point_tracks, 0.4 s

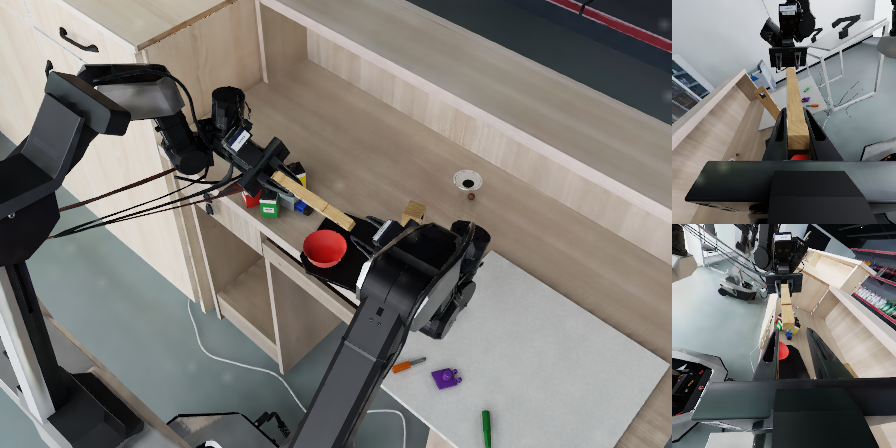R 44 11 1066, -71 -49 50, 62 -77 12, 34. L -73 -62 1147, 75 51 -42, -61 78 -12, 18. Camera 1073, 0 -66 -75
0: (423.3, 270.7, 1.006)
1: (353.6, 244.0, 1.063)
2: (374.7, 217.5, 1.070)
10: (244.3, 154.2, 1.197)
11: (286.2, 196.1, 1.144)
12: (300.0, 178.8, 1.149)

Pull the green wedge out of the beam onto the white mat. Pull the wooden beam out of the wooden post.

0: (421.0, 270.8, 1.007)
1: (350.8, 244.8, 1.063)
2: (372.2, 217.6, 1.071)
10: (244.3, 154.0, 1.197)
11: (289.5, 191.9, 1.145)
12: (296.7, 182.7, 1.148)
